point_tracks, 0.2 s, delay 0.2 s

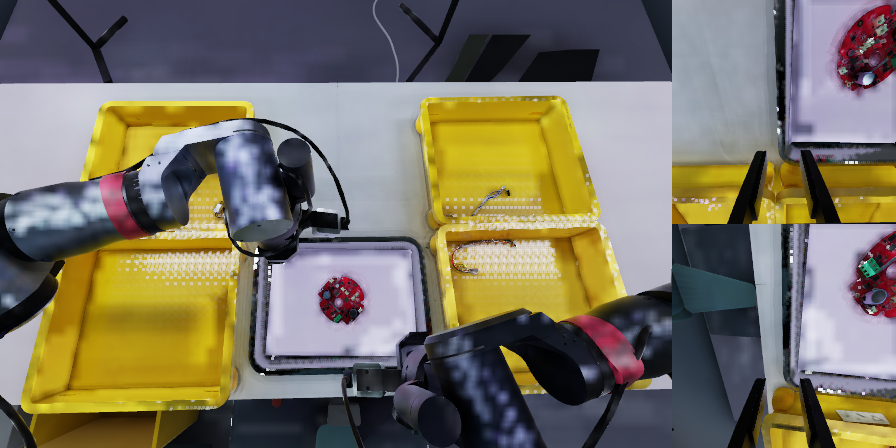R 126 253 486, -2 40 91, -2 -91 40, 32. L -97 22 551, -2 29 96, 2 96 -29, 32. Camera 619, 2 -29 -96
0: (434.2, 380.7, 0.376)
1: (412.6, 392.0, 0.475)
2: (408.8, 357.0, 0.496)
10: (273.1, 215.4, 0.437)
11: (284.8, 248.9, 0.544)
12: (285.7, 222.6, 0.559)

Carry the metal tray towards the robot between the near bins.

0: (434.9, 379.4, 0.376)
1: (413.3, 390.8, 0.476)
2: (409.5, 355.4, 0.497)
10: (271.9, 215.1, 0.436)
11: (283.8, 249.1, 0.543)
12: (284.6, 222.2, 0.558)
